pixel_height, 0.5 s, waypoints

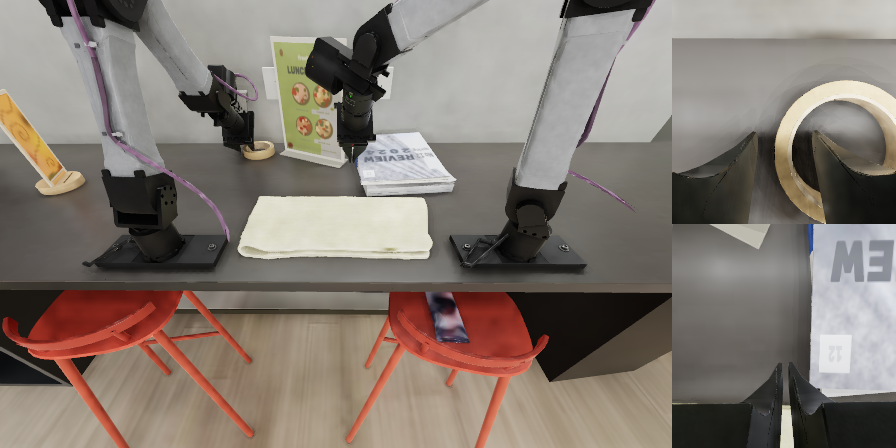R 37 257 568, -2 78 63, 100 2 2, 4. L -290 324 783, -1 64 77, 100 -1 1, 41. Camera 343, 0 64 77, 100 0 0

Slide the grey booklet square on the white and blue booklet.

R352162070500500500499 L244137046509498502459
